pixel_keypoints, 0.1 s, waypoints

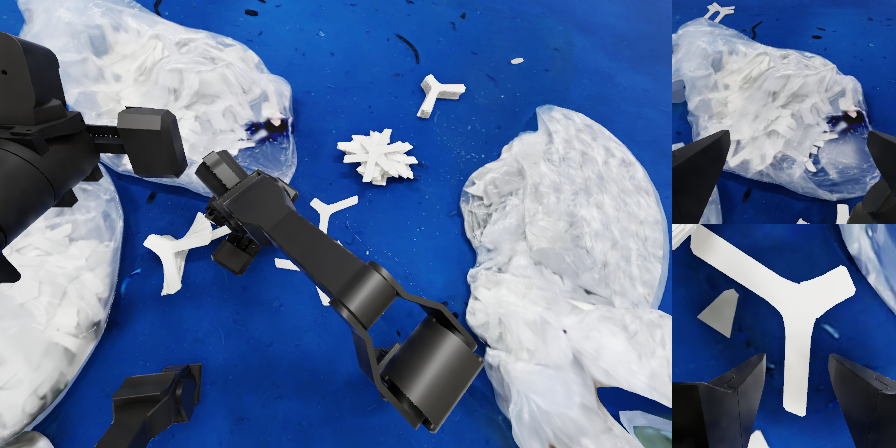R -163 12 571, -29 14 95, 53 -80 28, 41. L -252 -118 304, -14 -62 77, 98 0 18, 86. Camera 605, 16 -22 -96

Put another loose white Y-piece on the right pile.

R424495500412528499432489501 L196416501325345501217336501
